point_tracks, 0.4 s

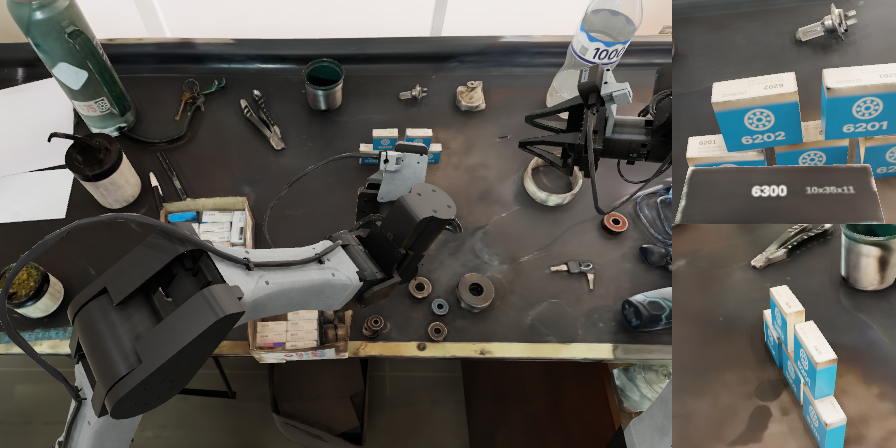R 281 -132 692, -90 -15 41, 35 -81 46, 48. L 86 -72 725, 8 -66 74, 100 9 -3, 35. Camera 708, -3 -49 -87
0: (628.5, 138.6, 0.642)
1: (528.4, 149.3, 0.676)
2: (536.2, 114.9, 0.707)
10: (394.1, 229.9, 0.635)
11: (411.9, 177.8, 0.724)
12: (375.3, 174.6, 0.725)

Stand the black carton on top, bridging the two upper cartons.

0: (628.9, 142.0, 0.648)
1: (530.3, 150.8, 0.675)
2: (536.9, 115.7, 0.706)
10: (409.3, 216.3, 0.646)
11: (420.8, 160.7, 0.729)
12: (387.4, 160.5, 0.731)
